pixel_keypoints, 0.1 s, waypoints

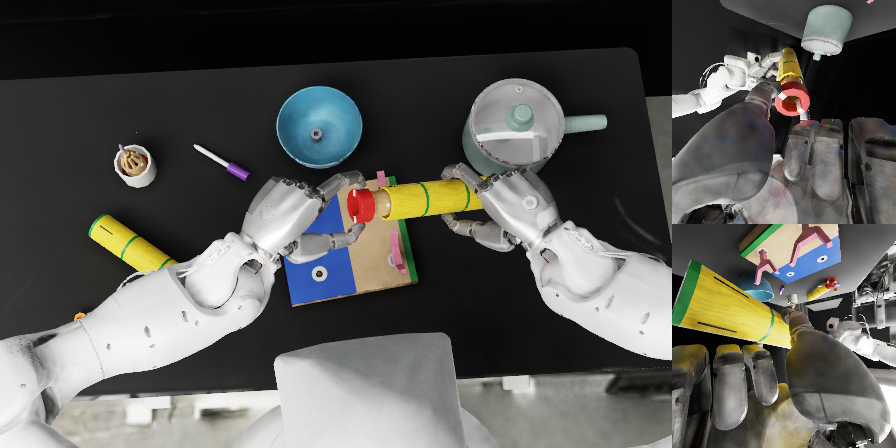R 173 -41 1140, -60 -15 79, 2 98 21, 45, tips -59 -64 200, -56 -121 200, -30 -76 98, -10 -80 92, 9 -86 81. L 29 -24 1081, 81 -12 57, -1 -98 -19, 45, tips -49 70 195, -50 126 196, -25 80 96, -5 82 91, 13 87 82. Camera 1283, 0 -26 -96

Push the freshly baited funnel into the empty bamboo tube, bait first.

R672477496610432497609488496 L455489504526445505525504503t500500500m500500500
